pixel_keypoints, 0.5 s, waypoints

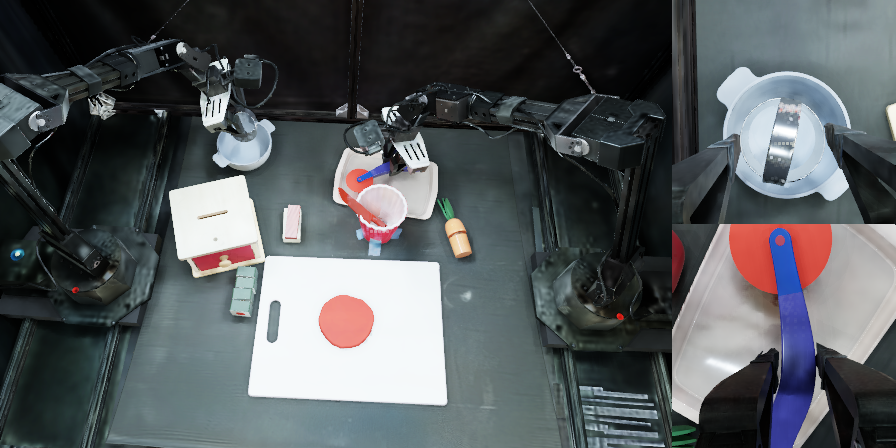R 116 -124 1068, -25 48 84, -33 -86 39, 24. L -194 -215 1036, 42 38 83, 3 90 -43, 55. Camera 958, 1 -43 -90

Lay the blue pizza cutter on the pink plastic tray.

R573376526555433527552421519 L372295500408357509409338492
